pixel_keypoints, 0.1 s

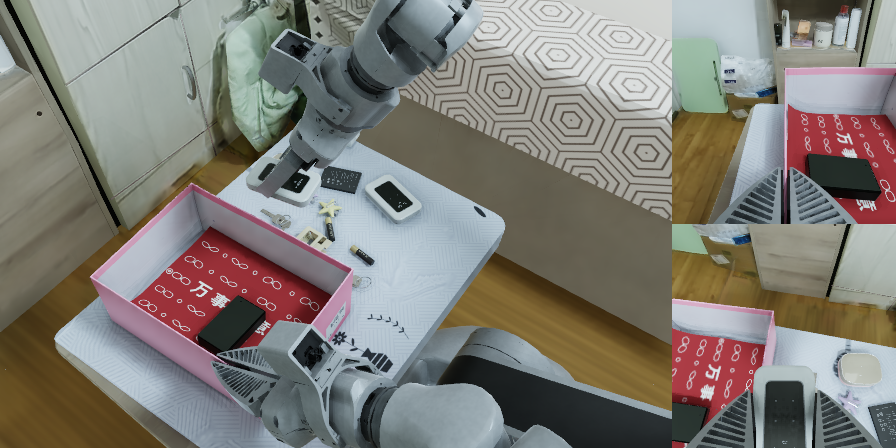R -77 -68 834, -46 37 81, 43 -70 57, 52. L -131 167 745, -72 -3 70, 54 -65 53, 4. Camera 787, 0 -63 -78

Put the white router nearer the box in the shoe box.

R456376491412455504424431477 L457743500395701499384720502
